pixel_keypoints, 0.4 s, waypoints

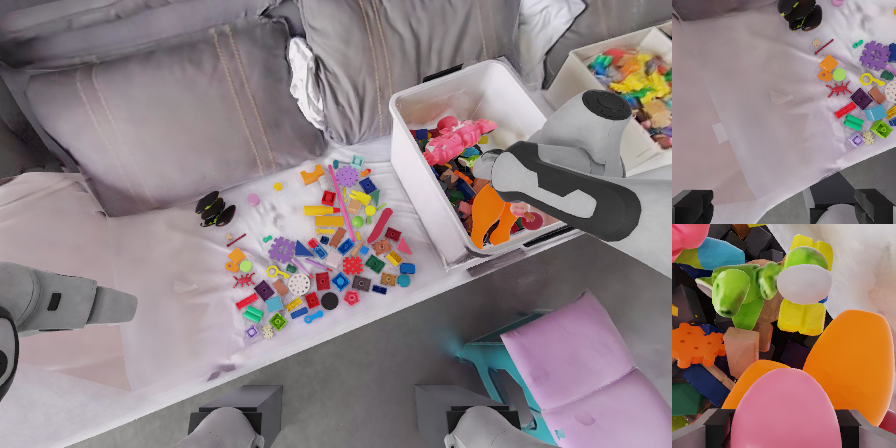R 407 -91 724, 1 32 95, 98 20 -8, 51. L -406 143 510, -1 35 94, 100 3 0, 78. Camera 849, 0 -35 -94

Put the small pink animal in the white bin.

R702404501650438503692449500 L201608519293622518235619513
